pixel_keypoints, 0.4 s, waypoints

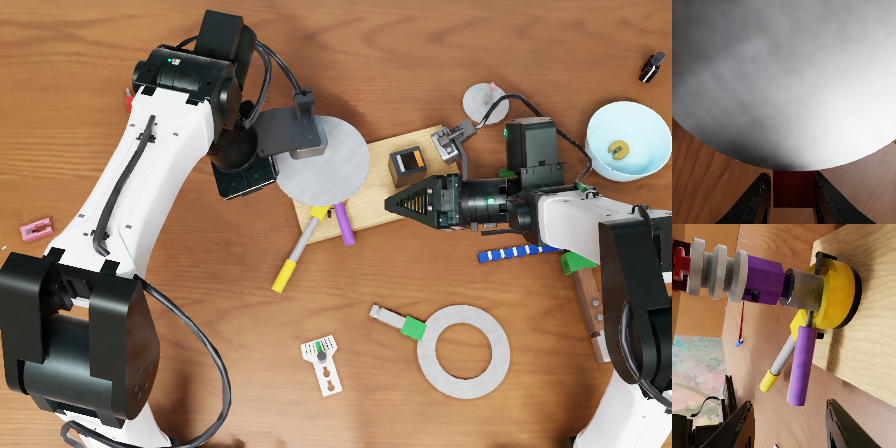R 81 -24 876, -94 3 34, 34 5 94, 31. L -92 -63 826, 23 25 94, 28 91 -31, 19. Camera 898, 0 -33 -94

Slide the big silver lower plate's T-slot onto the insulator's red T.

R653467499557472502566476497 L401367503439433506435411499
